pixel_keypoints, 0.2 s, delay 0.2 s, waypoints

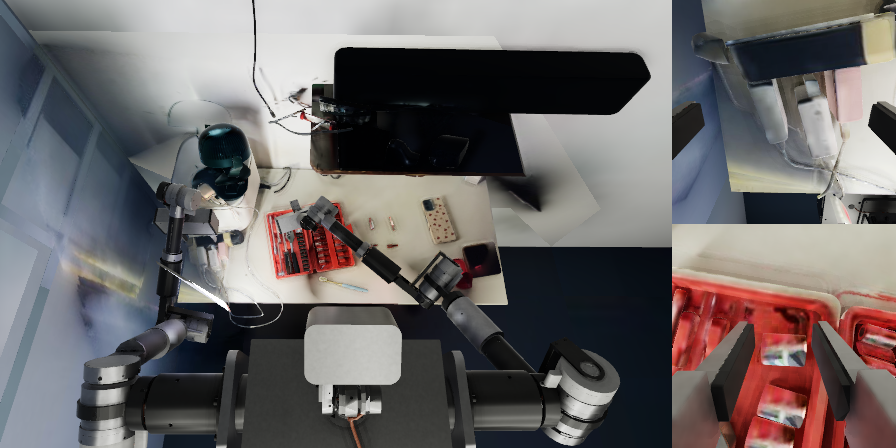R -137 -32 1335, -23 -11 97, 93 -33 18, 28. L -420 44 1213, -3 42 91, 100 1 3, 82. Camera 1234, 2 -44 -90

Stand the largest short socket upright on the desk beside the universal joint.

R466493507452492506469483507 L353498501381523501348522501
